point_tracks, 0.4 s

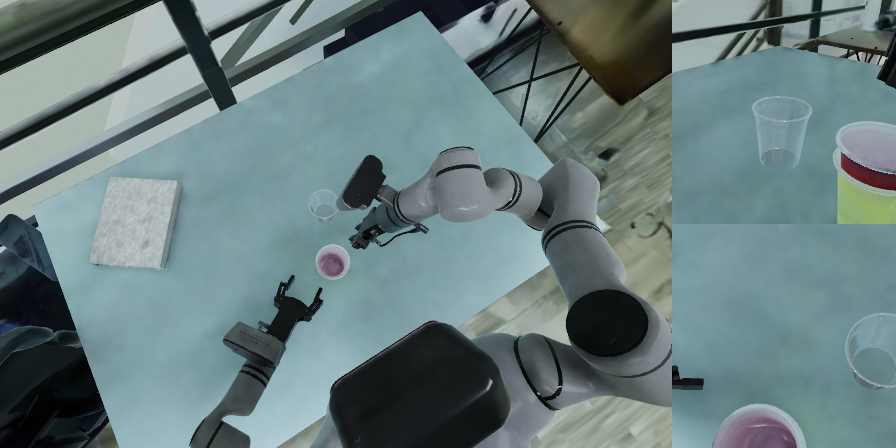R 47 20 739, -34 23 91, 46 -80 38, 24. L -71 143 781, 38 -66 65, 91 38 -16, 64. Camera 855, 0 -28 -96
0: (385.1, 219.5, 0.630)
1: (353.5, 242.2, 0.731)
2: (362.8, 225.0, 0.748)
10: (277.3, 335.4, 0.703)
11: (321.1, 296.3, 0.774)
12: (287.2, 281.0, 0.787)

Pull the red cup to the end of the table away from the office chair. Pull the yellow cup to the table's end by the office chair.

0: (372.1, 224.3, 0.616)
1: (343.3, 247.1, 0.718)
2: (353.2, 229.9, 0.734)
10: (286.1, 336.7, 0.725)
11: (329.8, 298.8, 0.790)
12: (297.1, 281.9, 0.802)
